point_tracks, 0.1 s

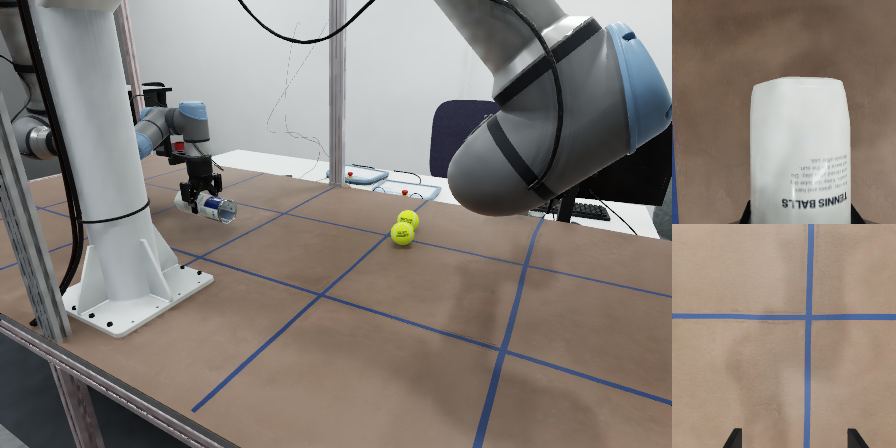R 443 -34 949, -8 93 36, 88 24 -41, 87. L -416 -49 1288, -1 92 38, 54 -32 78, 73. Camera 520, 1 -93 -38
0: (539.8, 158.3, 0.905)
1: (502.2, 204.3, 0.971)
2: (551.6, 214.4, 0.927)
10: (200.2, 171.7, 1.242)
11: (215.9, 204.5, 1.325)
12: (192.5, 213.0, 1.252)

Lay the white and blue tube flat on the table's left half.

10: (200.2, 170.7, 1.242)
11: (211.0, 205.3, 1.309)
12: (197.9, 210.1, 1.267)
